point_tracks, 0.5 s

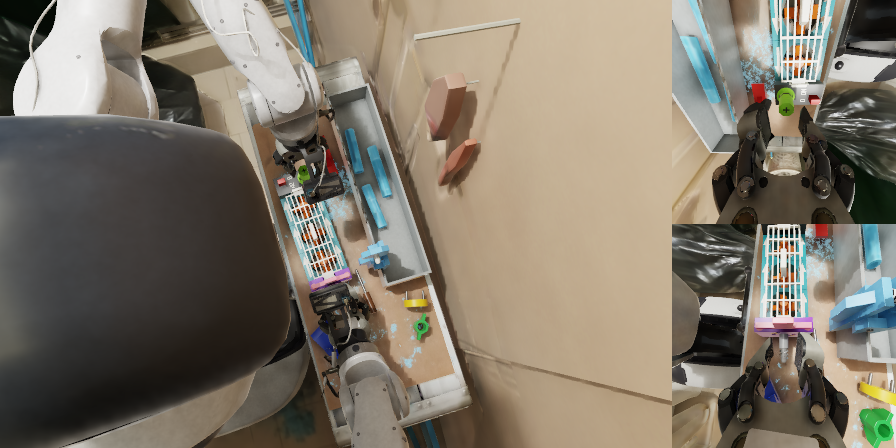R 1 138 988, -26 -62 74, 95 -32 6, 31. L -64 -111 981, 6 34 94, -94 33 -6, 35. Camera 1056, 0 -19 -98
0: (353.3, 342.1, 0.899)
1: (324.2, 298.1, 0.987)
2: (348.3, 289.7, 0.990)
10: (295.6, 136.5, 0.868)
11: (290.6, 172.0, 0.979)
12: (316.8, 163.0, 0.983)

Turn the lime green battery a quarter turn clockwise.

0: (352.7, 341.4, 0.914)
1: (323.7, 298.2, 1.001)
2: (348.1, 289.6, 1.004)
10: (295.1, 139.8, 0.881)
11: (289.9, 175.0, 0.991)
12: (316.4, 165.9, 0.995)
